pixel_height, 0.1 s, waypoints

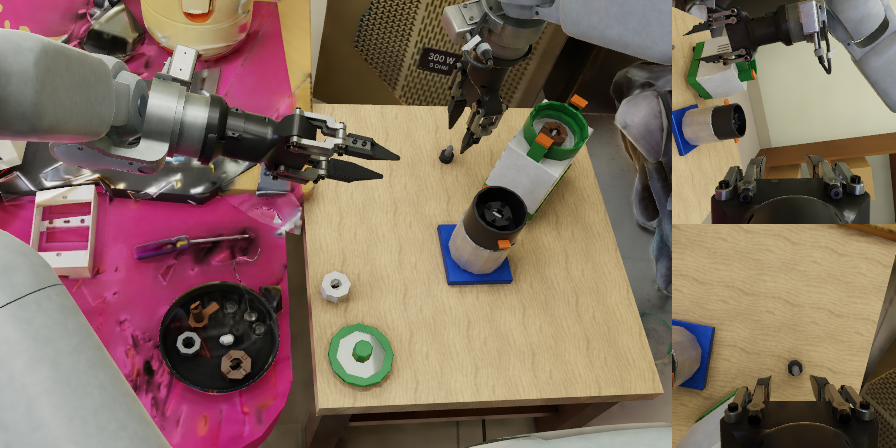R 284 800 643, 0 100 0, -30 0 95, 43. L 134 628 456, 98 19 -2, 18 -97 -14, 45. Camera 869, 12 85 51, 99 -14 0

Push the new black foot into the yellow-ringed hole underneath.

R456136062500498500501 L380166240500500500501
